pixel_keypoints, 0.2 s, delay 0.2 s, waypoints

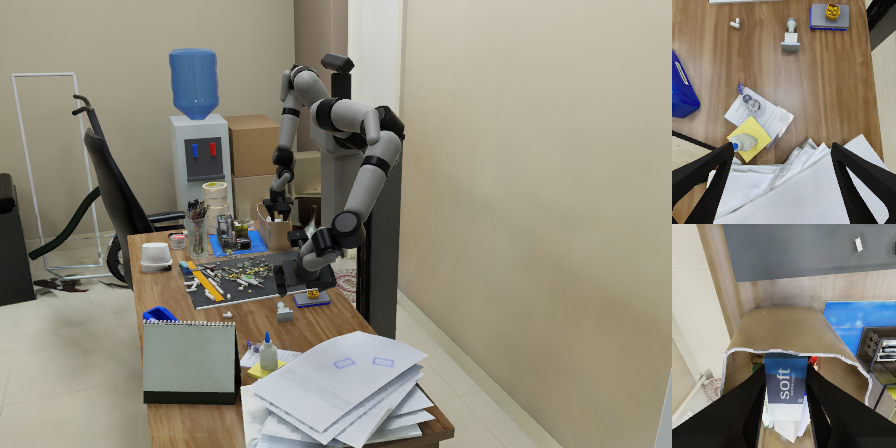R -208 1 2221, 1 94 35, -96 10 -26, 34. L -83 156 1438, -19 59 79, 95 -10 30, 89. Base. Camera 847, 0 -94 -34

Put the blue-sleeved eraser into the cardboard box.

R442457502447504500441505504 L473558501488594501441603500 B500500500
